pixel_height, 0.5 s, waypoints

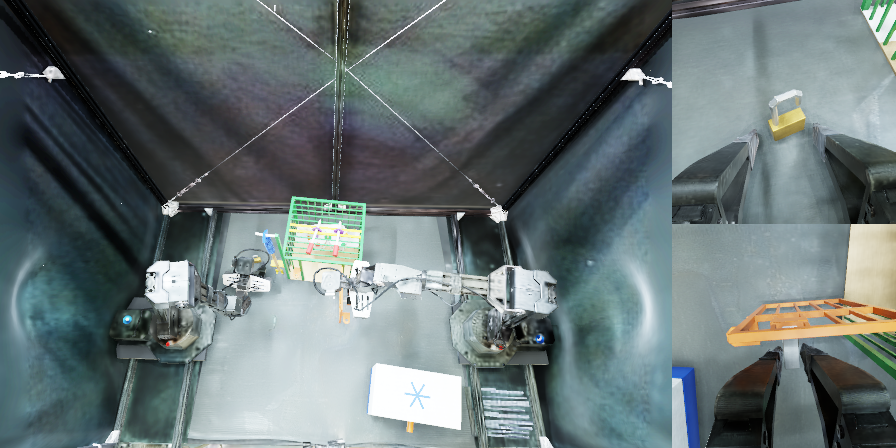R 62 1067 280, -29 96 0, 5 1 100, 12. L -250 1223 440, 13 49 86, 99 1 -15, 44. Camera 1234, 2 90 44, 100 -2 0

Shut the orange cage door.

R338299167501546499498 L255264010499500501501
